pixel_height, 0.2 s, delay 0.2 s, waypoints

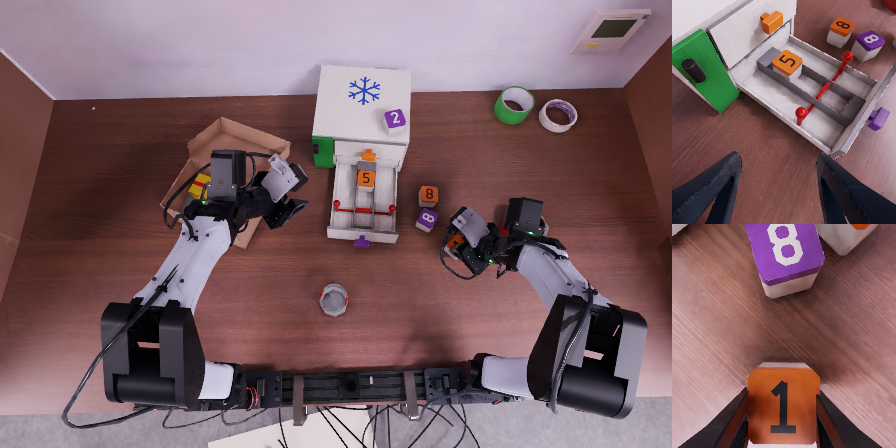R 286 855 274, -32 88 35, 73 0 68, 40. L -82 743 352, 65 62 43, 55 0 -83, 48. Camera 894, 0 93 36, 100 0 0

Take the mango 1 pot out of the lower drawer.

R460247038500501500520 L298195150500501500499
